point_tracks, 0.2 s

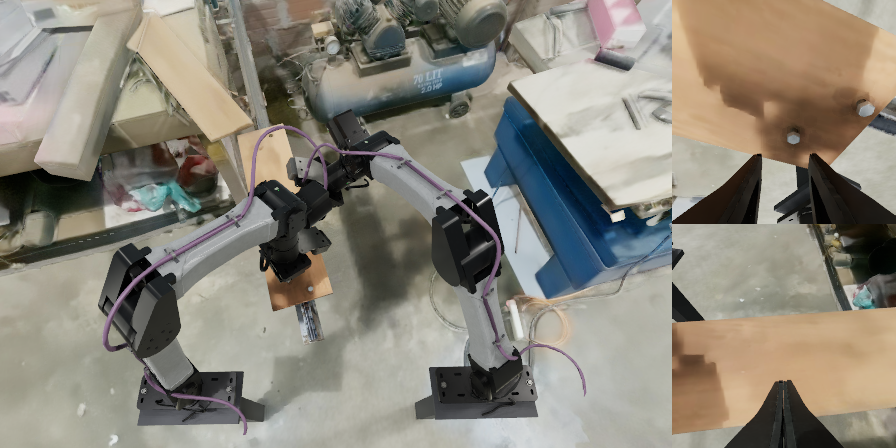R -78 -56 880, -77 41 49, -18 -87 45, 0. L -108 99 835, -8 52 85, 59 71 -38, 30. Camera 1625, -2 -47 -88
0: (342.8, 173.1, 0.822)
1: (301.7, 202.5, 0.876)
2: (300.4, 194.9, 0.885)
10: (283.3, 243.4, 0.733)
11: (291.4, 279.8, 0.825)
12: (278.6, 261.8, 0.845)

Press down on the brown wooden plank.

0: (334.8, 178.4, 0.830)
1: (294.1, 209.6, 0.877)
2: (292.3, 202.2, 0.886)
10: (283.8, 245.4, 0.738)
11: (290.8, 282.6, 0.828)
12: (278.6, 265.2, 0.847)
